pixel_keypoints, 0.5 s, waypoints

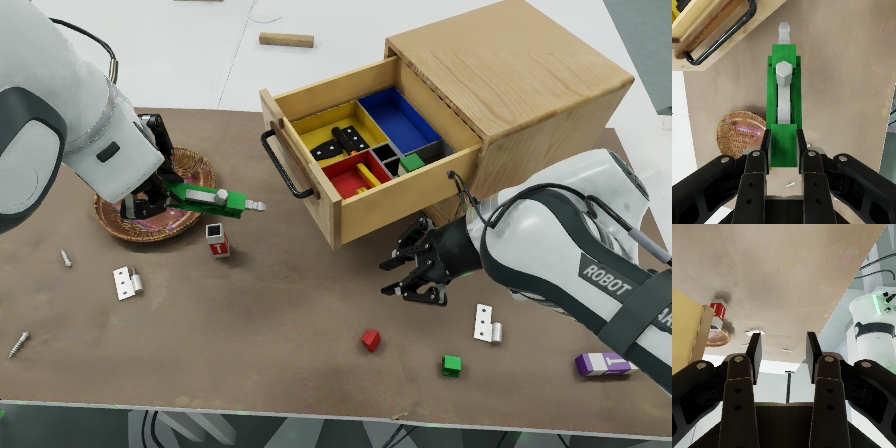R 82 83 691, -66 40 64, 2 86 -51, 37. L -221 -47 604, 10 28 96, -4 96 -28, 25. Camera 862, 0 -57 -82

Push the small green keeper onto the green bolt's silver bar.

R645641605619657623619708619 L288390500336465503339431498
